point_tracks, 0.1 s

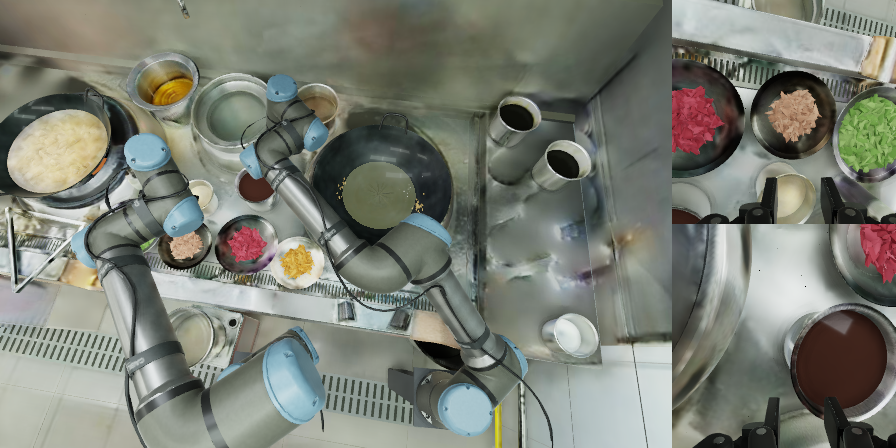R -191 -212 1116, -19 41 89, -91 26 -32, 32. L -433 -36 917, -28 34 90, -96 -8 -26, 32. Camera 1207, 0 -35 -94
0: (279.2, 135.2, 1.010)
1: (285.2, 157.4, 1.125)
2: (269.7, 160.5, 1.108)
10: (166.5, 191.7, 0.809)
11: (163.4, 209.7, 0.911)
12: (184.5, 211.5, 0.924)

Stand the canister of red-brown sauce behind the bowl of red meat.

0: (284.3, 124.8, 0.907)
1: (290.4, 150.4, 1.022)
2: (273.4, 153.7, 1.006)
10: (166.5, 191.8, 0.810)
11: (163.4, 209.8, 0.911)
12: (184.6, 211.6, 0.924)
